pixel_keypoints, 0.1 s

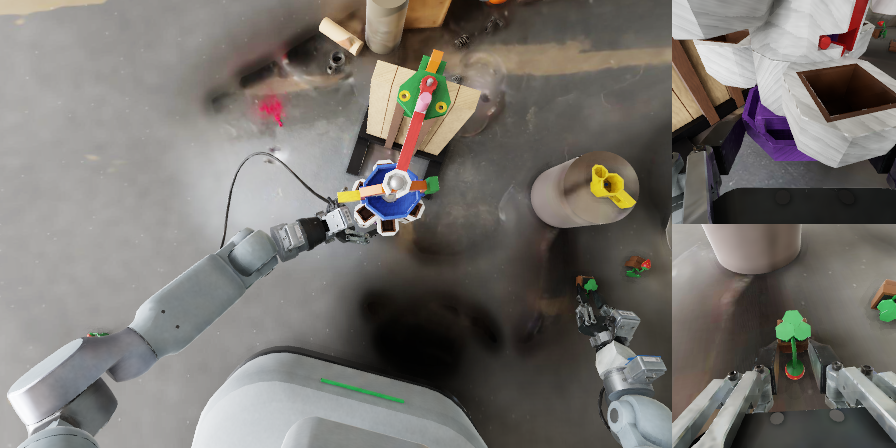R 579 149 903, 10 -71 70, 100 7 -6, 28. L 98 -38 861, 89 -33 33, 37 92 -8, 84. Camera 967, -5 -7 -100

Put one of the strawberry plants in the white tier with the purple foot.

R769665498745594497754595499 L496501500550494502539455498
